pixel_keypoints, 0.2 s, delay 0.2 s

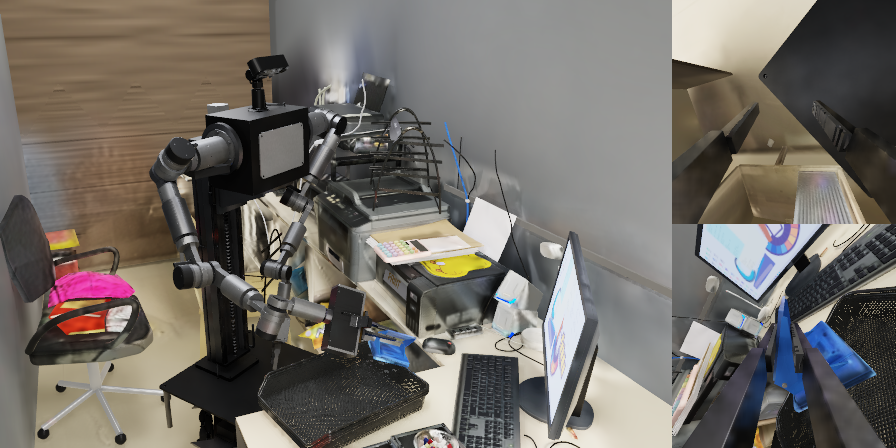R 139 278 1547, 89 31 32, -17 90 -40, 13. L -208 466 2073, -14 99 7, -21 -10 97, 56. Camera 964, 0 -94 -34

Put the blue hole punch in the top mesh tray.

R485665452531677448530689451 L443654500437702498440711502
